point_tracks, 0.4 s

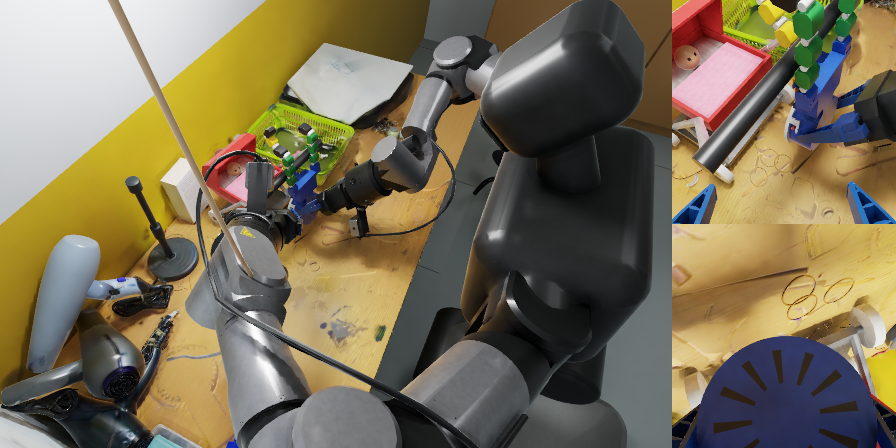R -67 -41 991, -71 28 64, -53 38 -76, 84. L -121 -21 758, 2 -33 94, 100 1 -1, 68. Camera 866, 0 -59 -81
0: (344.0, 190.9, 0.914)
1: (320.4, 200.1, 1.031)
2: (295.9, 214.9, 0.952)
10: (259.4, 236.2, 0.645)
11: (295.1, 213.4, 0.757)
12: (248.4, 212.8, 0.758)

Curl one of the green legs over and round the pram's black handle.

0: (342.2, 191.1, 0.920)
1: (313.3, 201.4, 1.019)
2: (298.7, 210.6, 0.971)
10: (259.4, 236.0, 0.645)
11: (295.3, 213.4, 0.757)
12: (248.2, 212.7, 0.758)
